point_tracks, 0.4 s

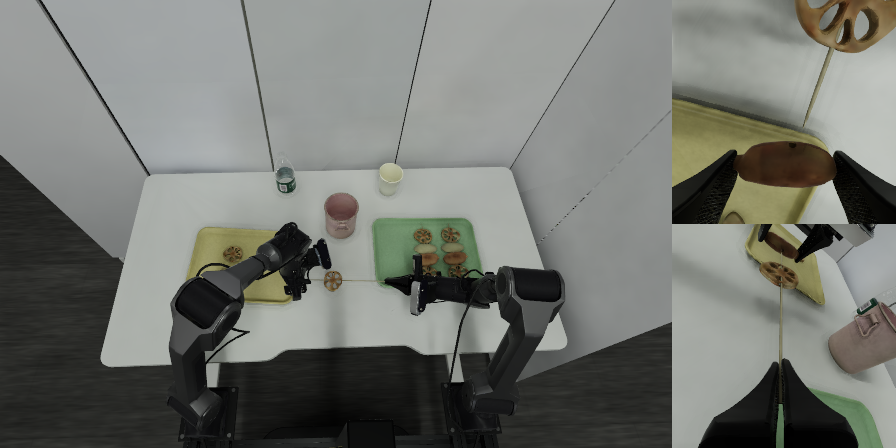R 142 151 1035, -88 -6 48, 1 -99 -11, 1. L -115 144 1042, -11 49 87, 20 86 -46, 72. Camera 1034, 2 -50 -86
0: (435.6, 287.9, 0.978)
1: (389.9, 285.3, 1.037)
2: (390.1, 277.4, 1.034)
10: (292.9, 260.0, 0.938)
11: (295.1, 295.2, 1.021)
12: (289.9, 262.7, 1.064)

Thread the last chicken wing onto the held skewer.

0: (435.6, 287.9, 0.978)
1: (389.9, 285.1, 1.036)
2: (390.1, 277.7, 1.034)
10: (296.8, 259.8, 0.938)
11: (298.4, 295.5, 1.018)
12: (293.3, 263.8, 1.062)
